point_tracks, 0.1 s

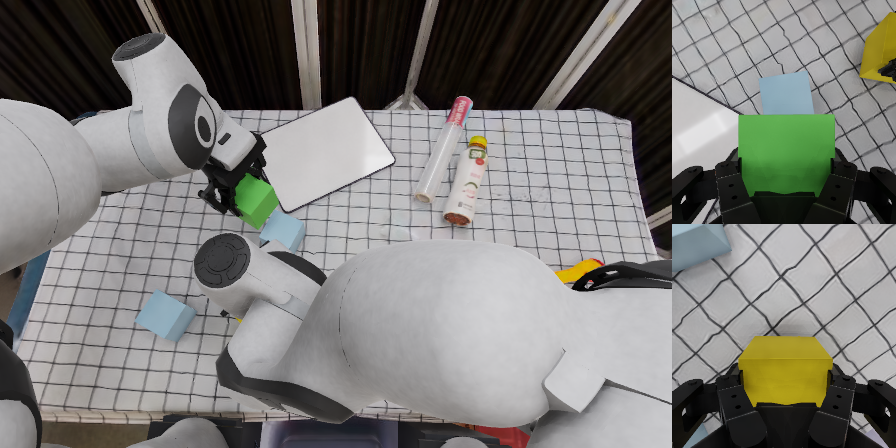R -135 165 762, -1 38 93, 72 65 -26, 60. L -166 -53 755, 22 50 84, -55 77 -31, 61. Camera 839, 1 -37 -93
0: (254.7, 296.7, 0.651)
1: (252.5, 295.3, 0.773)
2: (280.3, 324.5, 0.752)
10: (219.3, 155.8, 0.655)
11: (235.5, 212.5, 0.742)
12: (261.8, 180.8, 0.768)

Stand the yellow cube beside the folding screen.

0: (255.4, 298.5, 0.657)
1: (259.7, 303.7, 0.774)
2: (273.7, 318.2, 0.763)
10: (219.2, 155.9, 0.654)
11: (242.2, 204.5, 0.748)
12: (255.5, 188.5, 0.761)
